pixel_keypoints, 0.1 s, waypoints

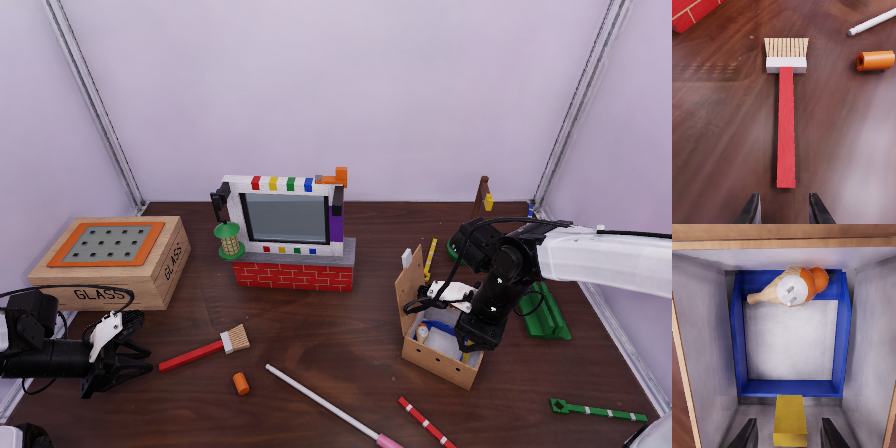R 235 202 681, -12 71 70, 50 -57 66, 39. L -344 245 685, 70 26 66, 44 57 -70, 30. Camera 663, -1 -77 -64

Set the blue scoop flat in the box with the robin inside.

R656614512626691511635657506 L231701501310724498308687503
